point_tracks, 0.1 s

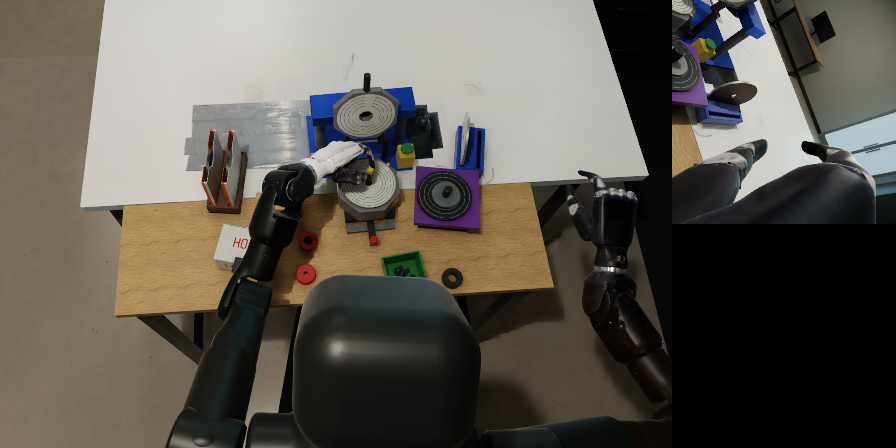R 439 -80 1044, -41 -70 58, 34 -71 -62, 28, tips -19 83 182, -20 130 191, -27 87 128, -44 92 126, -64 97 121. L 74 -108 1190, 68 42 61, 35 -91 23, 15, tips -2 107 162, -4 148 168, 13 111 115, 30 104 112, 46 110 111. Camera 1180, 1 -40 -92
0: (621.2, 226.6, 0.975)
1: (567.5, 190.3, 1.059)
2: (583.0, 170.6, 1.030)
3: (-0.019, 0.083, 0.182)
4: (-0.020, 0.130, 0.191)
5: (-0.027, 0.087, 0.128)
6: (-0.044, 0.092, 0.126)
7: (-0.064, 0.097, 0.121)
10: (332.1, 143.3, 1.117)
11: (374.0, 164.7, 1.194)
12: (368.3, 179.7, 1.186)
13: (-0.002, 0.107, 0.162)
14: (-0.004, 0.148, 0.168)
15: (0.013, 0.111, 0.115)
16: (0.030, 0.104, 0.112)
17: (0.046, 0.110, 0.111)

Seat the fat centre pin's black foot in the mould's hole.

0: (621.2, 226.6, 0.975)
1: (566.5, 191.6, 1.061)
2: (584.0, 169.3, 1.028)
3: (-0.019, 0.084, 0.181)
4: (-0.020, 0.129, 0.191)
10: (332.9, 147.5, 1.130)
11: (372.8, 172.7, 1.205)
12: (369.6, 181.0, 1.200)
